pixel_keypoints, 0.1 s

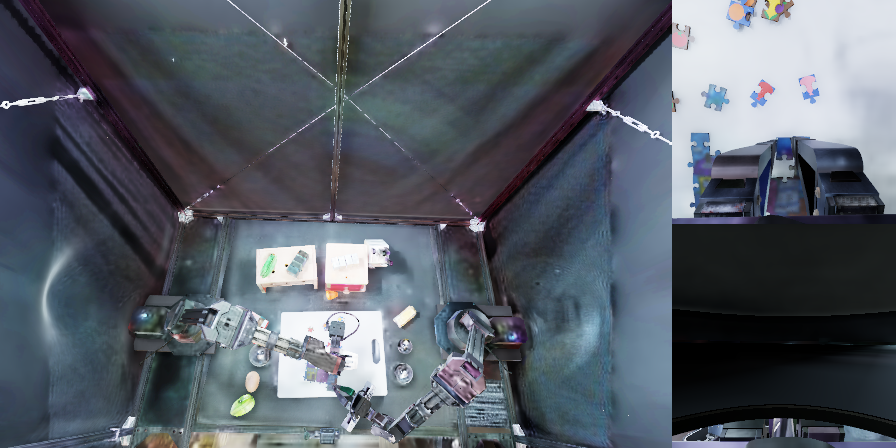R -1 533 1112, -78 -35 53, -58 73 -37, 0. L -12 451 1146, -2 30 95, 99 11 -2, 10. Camera 1252, 4 -44 -90

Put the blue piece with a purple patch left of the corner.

R530778503502740504498748504 L497705502499702502493700502
